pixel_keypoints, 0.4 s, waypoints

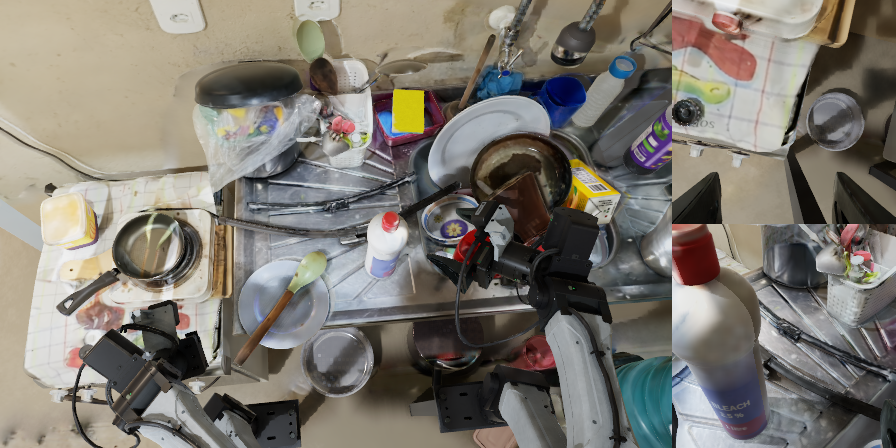R 190 20 746, -77 -34 54, 57 -75 33, 97. L -280 224 812, -11 -6 99, 95 -30 8, 53. Camera 884, -1 -40 -92

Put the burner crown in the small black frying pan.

R683559500594560499630477501 L300762613337706597298728595
